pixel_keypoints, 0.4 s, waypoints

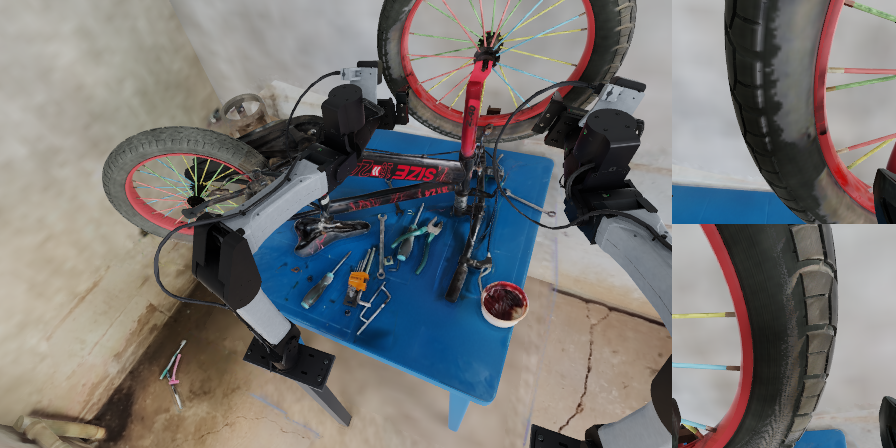R 438 -210 660, 33 -79 52, 94 30 -14, 97. L 97 -279 776, 40 -75 53, 89 17 -43, 97. Camera 960, -18 -58 -79

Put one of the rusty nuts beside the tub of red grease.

R753425452717330446791360447 L516389477562331486507339492
